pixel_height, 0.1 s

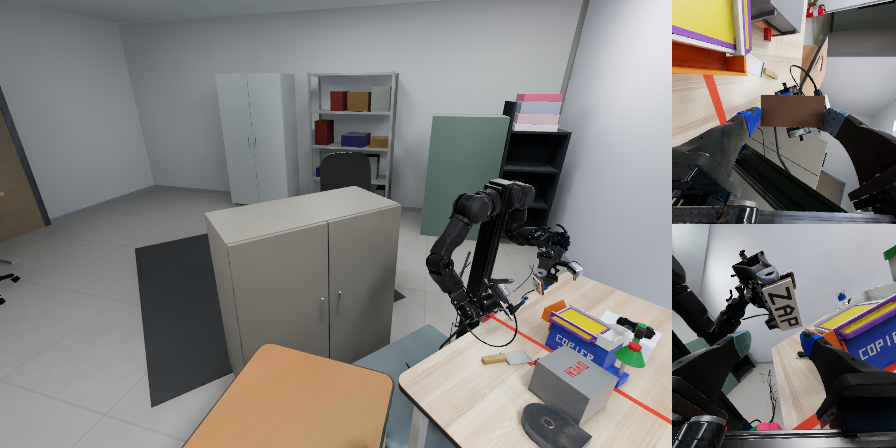R 649 646 946, 92 -34 20, 35 49 -80, 61. L 713 617 943, -61 51 -61, -42 -86 -29, 80. Camera 843, 0 39 92, 100 0 0

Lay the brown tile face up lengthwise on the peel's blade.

R520289198499501500501 L539282230505487515493
